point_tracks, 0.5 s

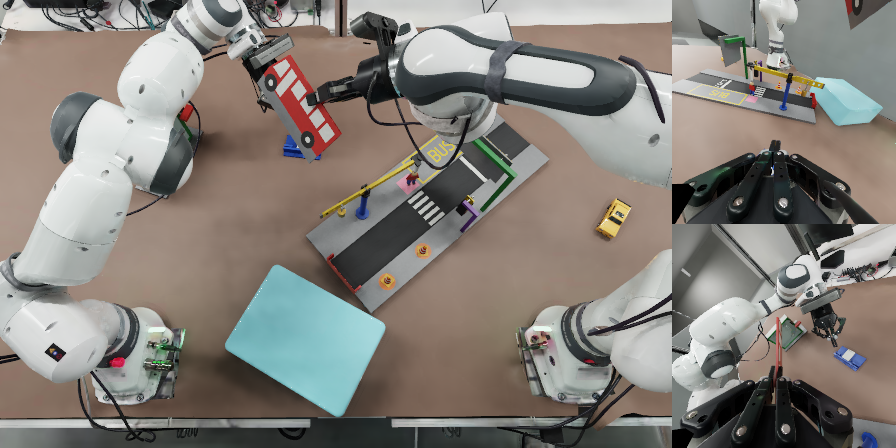R -39 -235 754, -82 8 57, 53 -30 80, 4. L -111 -283 1037, 54 78 31, -67 62 -40, 0. Camera 1045, -1 -34 -94
0: (370.5, 82.4, 0.686)
1: (311.8, 100.4, 0.745)
2: (319.0, 99.8, 0.764)
10: (265.9, 73.7, 1.000)
11: (290.6, 117.1, 1.034)
12: (296.1, 113.1, 1.041)

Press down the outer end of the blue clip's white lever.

0: (357.3, 84.7, 0.747)
1: (309.0, 108.0, 0.817)
2: (314.3, 105.2, 0.831)
10: (274.2, 82.7, 1.057)
11: (296.3, 123.6, 1.106)
12: (301.7, 119.4, 1.112)
